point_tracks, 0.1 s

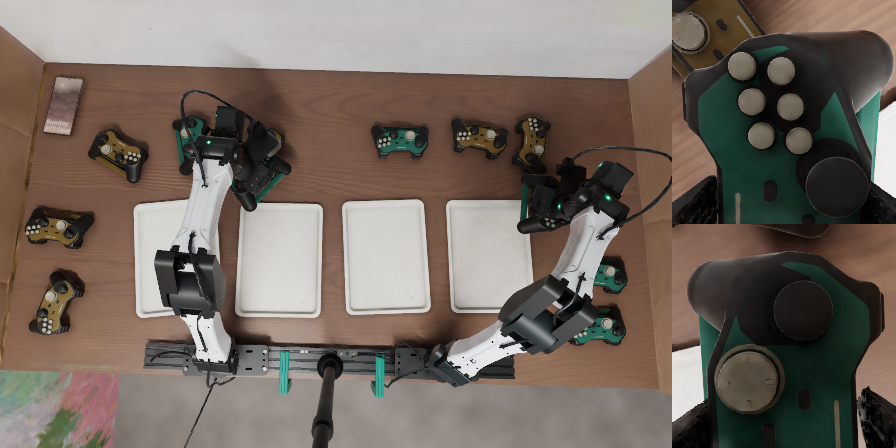R 495 -49 1057, 0 -11 99, 98 21 2, 63. L -191 -120 1063, 17 5 99, 77 62 -16, 63. Camera 1147, 1 -17 -99
0: (571.9, 207.1, 0.938)
1: (528.4, 199.6, 1.056)
2: (562.4, 207.0, 1.058)
10: (236.2, 164.4, 0.945)
11: (268.7, 183.9, 1.057)
12: (242.8, 162.9, 1.070)

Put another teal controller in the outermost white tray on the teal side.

0: (555.5, 207.5, 0.919)
1: (521.0, 202.9, 1.038)
2: (539.2, 204.1, 1.038)
10: (213.0, 170.6, 0.926)
11: (243.2, 185.9, 1.039)
12: (232.7, 172.9, 1.047)
